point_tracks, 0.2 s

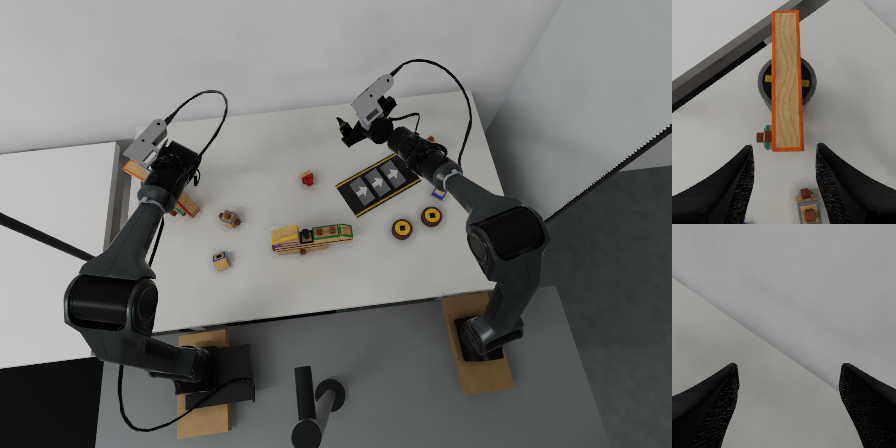R 43 -268 884, -46 -57 68, 75 -66 -4, 77. L -369 -85 832, -44 10 89, 50 -80 33, 49. Camera 908, -2 -37 -93
0: (381.8, 131.6, 0.803)
1: (338.8, 125.2, 0.886)
2: (369.5, 97.5, 0.882)
10: (173.8, 174.6, 0.725)
11: (180.8, 174.5, 0.843)
12: (160.9, 198.0, 0.820)

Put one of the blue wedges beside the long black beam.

0: (393.0, 127.9, 0.797)
1: (354.3, 119.8, 0.889)
2: (386.0, 98.9, 0.886)
10: (172.3, 172.8, 0.716)
11: (180.0, 171.8, 0.834)
12: (160.1, 195.7, 0.813)
